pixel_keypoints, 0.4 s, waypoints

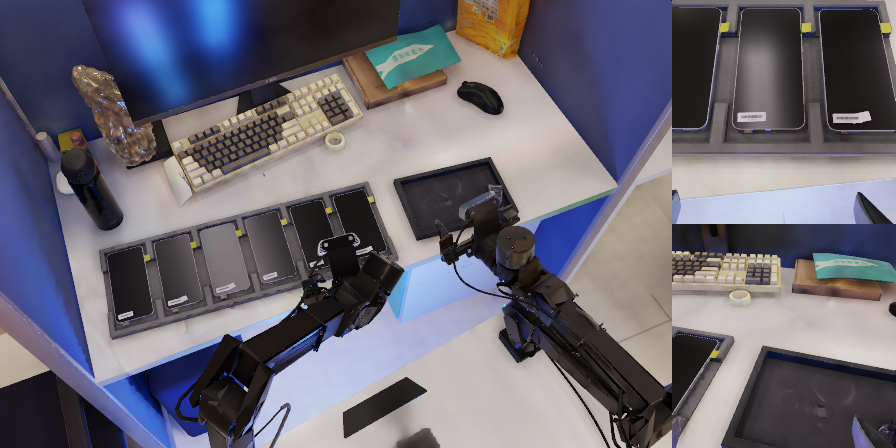R 239 -18 1253, -44 -60 67, 88 -43 19, 87. L 7 97 1223, -20 -25 95, 96 -25 14, 86. Camera 1209, -1 -52 -86

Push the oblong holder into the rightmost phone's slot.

R658544500597505500645468501 L517610498530565499474588498
